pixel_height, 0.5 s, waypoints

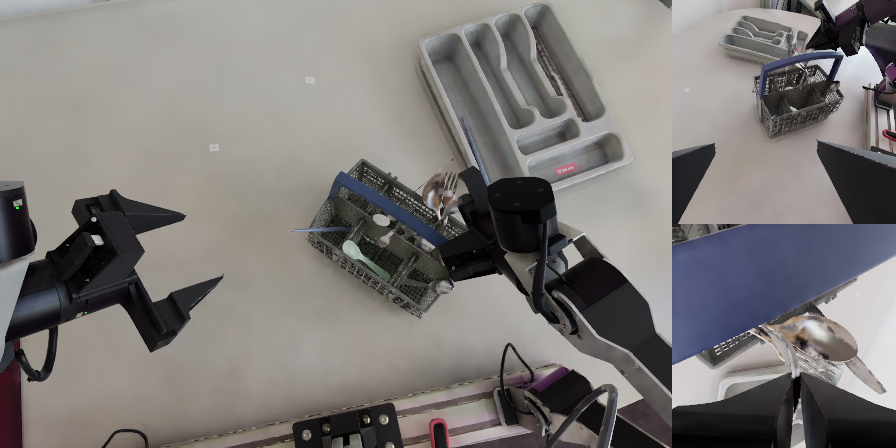R 184 581 188, -14 74 66, -49 -63 60, 4. L -157 468 94, 59 70 40, 57 -1 -82, 87. Camera 761, 0 97 26, 100 0 0

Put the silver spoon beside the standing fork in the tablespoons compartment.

R492173239498497493496 L194250293500500500500
